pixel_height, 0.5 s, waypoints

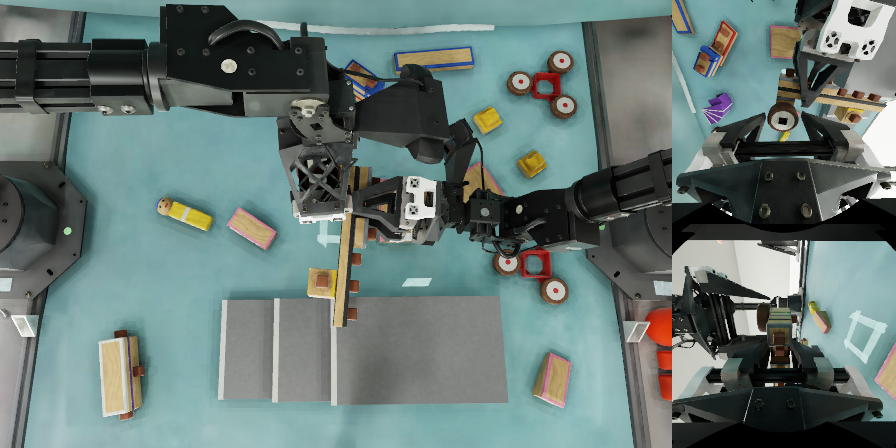R 21 533 134, -100 1 8, 1 100 0, 29. L -15 500 172, 2 100 0, 9 0 -100, 63. Camera 668, 1 98 21, 100 -1 0

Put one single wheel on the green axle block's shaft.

R348212131500499499471 L317163188500501500501
